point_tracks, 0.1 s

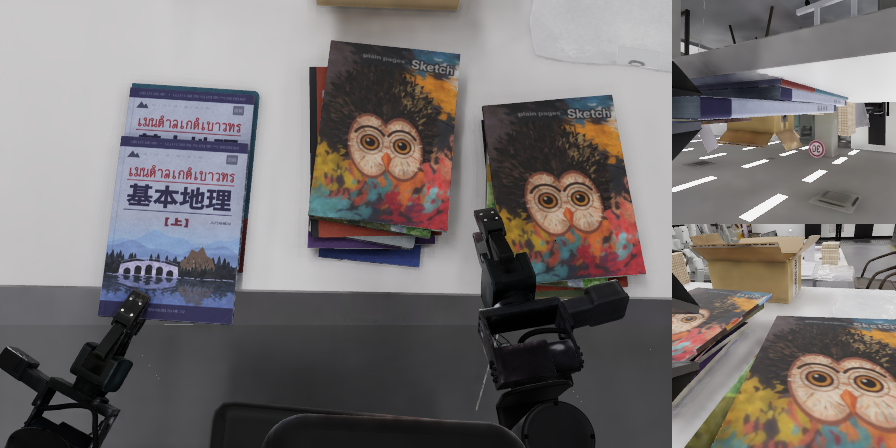R 195 6 1065, -15 -72 67, 9 67 74, 36. L -272 110 1128, 46 -87 18, 0 -21 -98, 16. Camera 1152, 0 -22 -98
0: (513.0, 301.5, 0.985)
1: (486.6, 214.2, 1.044)
2: (484.7, 242.9, 1.086)
10: (93.9, 382.0, 1.106)
11: (135.8, 302.0, 1.110)
12: (141.9, 304.9, 1.145)

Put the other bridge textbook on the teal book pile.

0: (513.0, 301.4, 0.984)
1: (486.5, 214.1, 1.044)
2: (484.7, 243.0, 1.086)
10: (95.9, 400.4, 1.097)
11: (134.3, 317.3, 1.095)
12: (143.7, 322.2, 1.150)
